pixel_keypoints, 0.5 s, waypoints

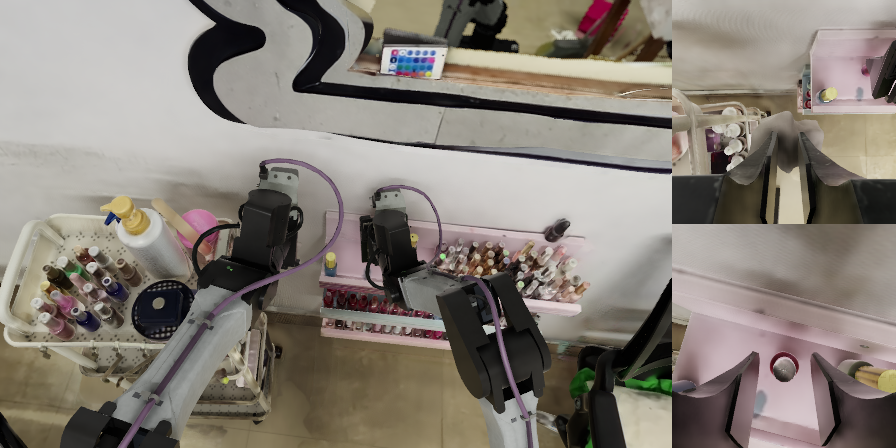R 92 32 1043, -11 -44 89, 99 -11 7, 43. L -92 25 831, 9 -37 93, 99 11 -5, 16. Camera 988, 2 -50 -87

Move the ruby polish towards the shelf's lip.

R554565500536523501548521499 L432569500452522501441521500
